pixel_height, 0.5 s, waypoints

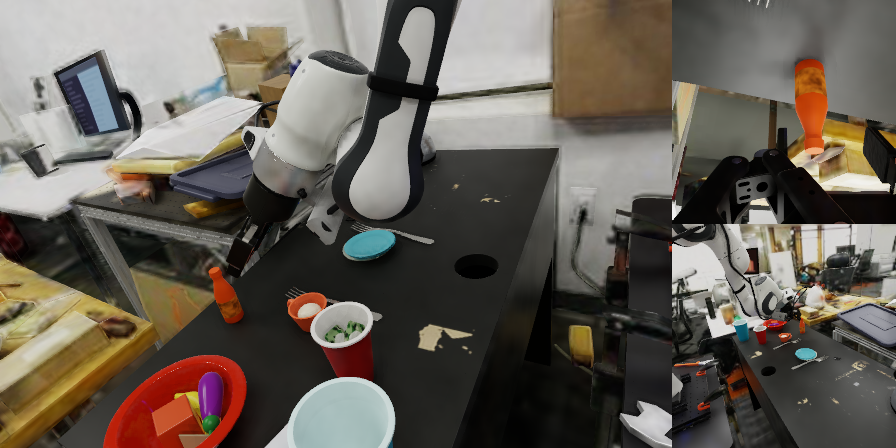R -227 324 563, -63 77 13, -21 0 -98, 59. Camera 445, -11 46 88, 97 22 0

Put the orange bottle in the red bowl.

R223297048500500500500
